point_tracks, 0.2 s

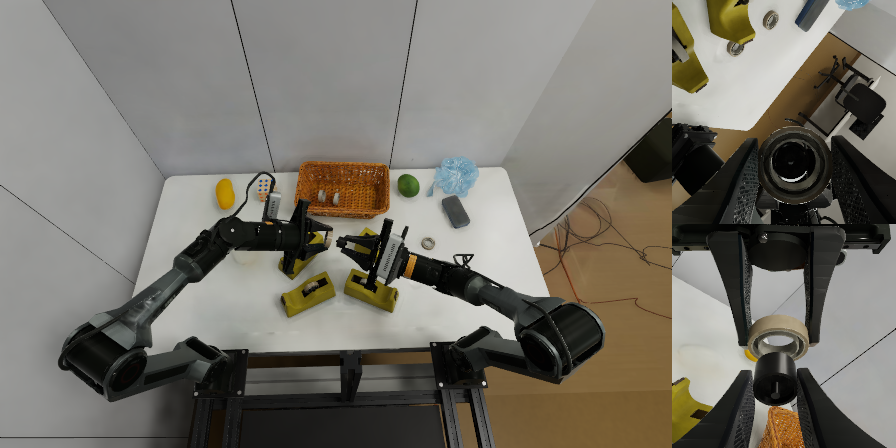R 27 47 783, -93 -30 22, 23 -93 -27, 23. L -28 30 784, 78 4 62, 25 -93 -26, 40. Camera 974, -2 -52 -86
0: (400.8, 262.5, 0.756)
1: (346.0, 253.9, 0.788)
2: (350.7, 236.1, 0.777)
10: (275.2, 236.4, 0.709)
11: (326.5, 224.8, 0.776)
12: (320.0, 249.7, 0.792)

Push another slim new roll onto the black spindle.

0: (400.8, 262.4, 0.756)
1: (347.3, 249.1, 0.785)
2: (349.5, 240.9, 0.780)
10: (279.1, 238.8, 0.706)
11: (329.9, 228.4, 0.774)
12: (324.0, 250.5, 0.788)
